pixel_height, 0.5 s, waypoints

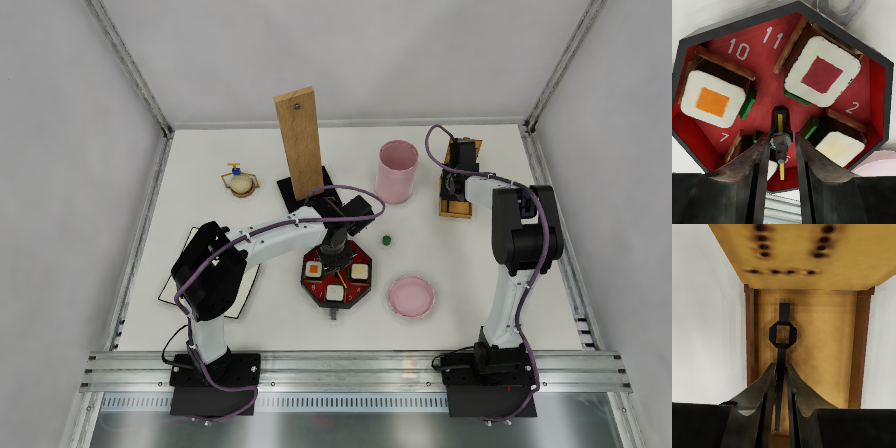R 290 948 631, 10 78 62, 99 -1 -14, 6. L -28 895 390, -8 97 22, 90 -2 43, 19. Camera 970, -3 87 49, 100 3 0

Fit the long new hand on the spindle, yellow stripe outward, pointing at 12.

R451191034502500501494 L336264084501499500517
